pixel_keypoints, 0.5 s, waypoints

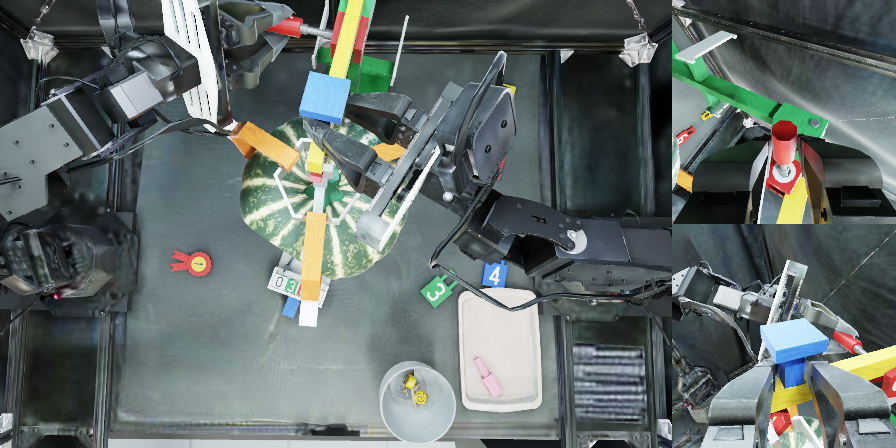R -12 -95 382, -84 -53 11, 54 -81 25, 17. L -58 -206 457, 64 -60 49, 10 -56 -82, 18. Camera 853, 0 -9 -100

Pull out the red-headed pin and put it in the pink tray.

R607442497478354501496317497 L352280500444189514444219487
